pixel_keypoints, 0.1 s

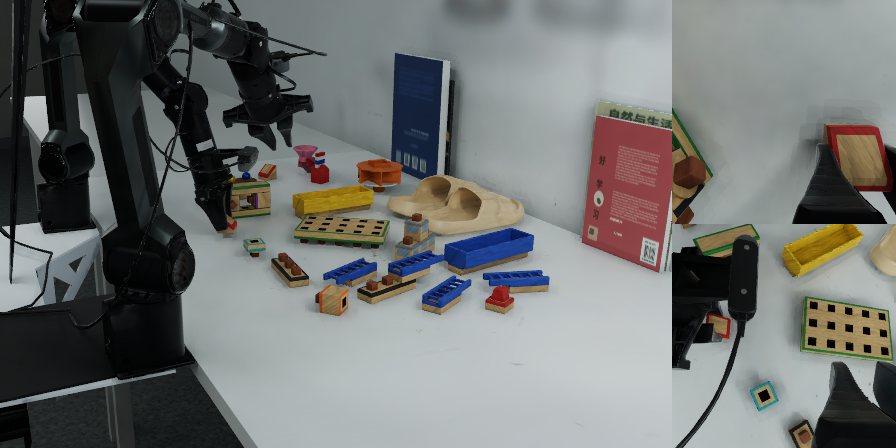R -90 -138 1246, 22 54 81, 97 -16 -17, 21. L -204 -6 1395, 25 93 28, -10 31 -95, 31. Camera 451, 1 -95 -30

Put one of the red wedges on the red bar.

R423299500434377500456371500 L372366511391460523393456502
